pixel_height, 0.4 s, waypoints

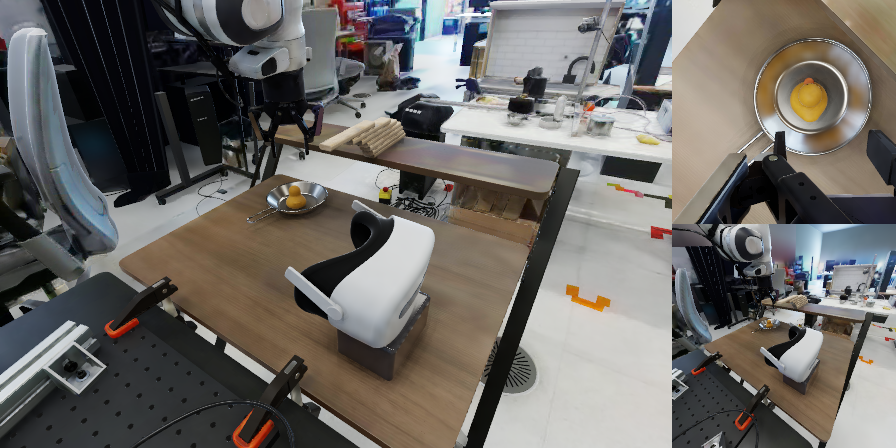R -104 270 685, -3 99 14, 99 1 15, 59. Camera 404, -2 55 84, 100 4 0

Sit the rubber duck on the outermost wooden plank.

R290167096504518499501
